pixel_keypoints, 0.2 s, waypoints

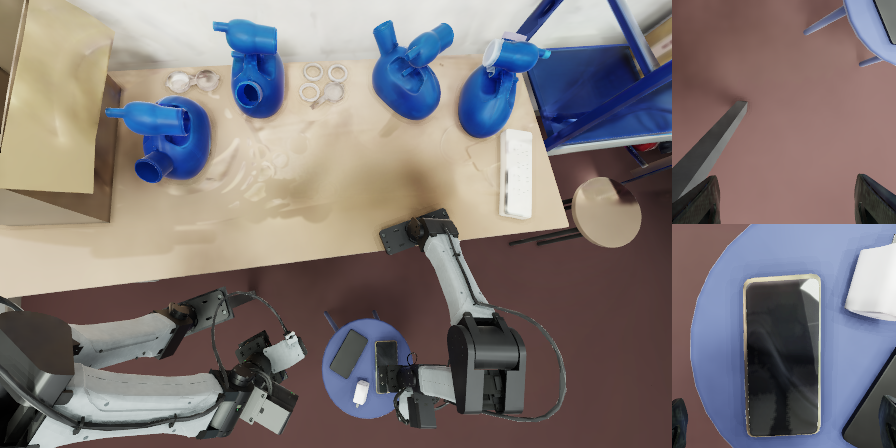R 188 473 833, -8 50 86, -100 -2 -9, 97. L -156 306 655, 6 11 99, 48 87 -12, 66. Camera 728, 9 -19 -98

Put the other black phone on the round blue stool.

done
